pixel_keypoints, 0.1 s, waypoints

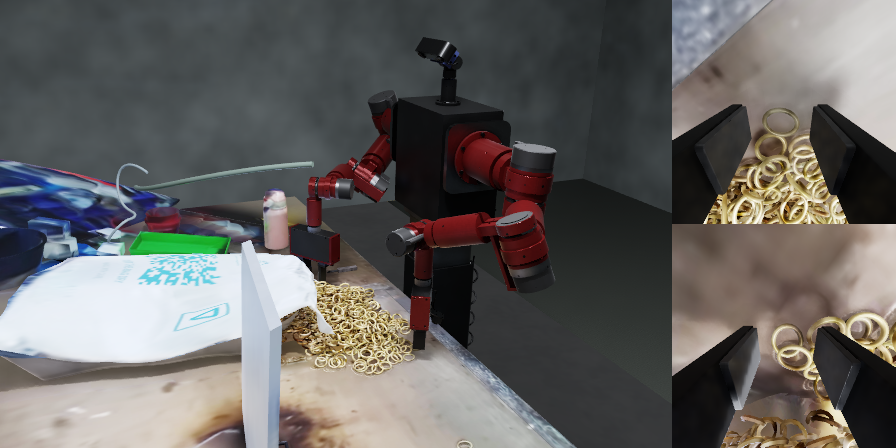R -62 155 1964, 0 94 34, 82 20 -54, 41. L 203 277 1629, 0 94 34, -18 34 -93, 44. Camera 847, 0 -94 -34

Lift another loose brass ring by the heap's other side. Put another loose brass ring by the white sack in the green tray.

R478527503472580501485587504 L585609502582684504584666500
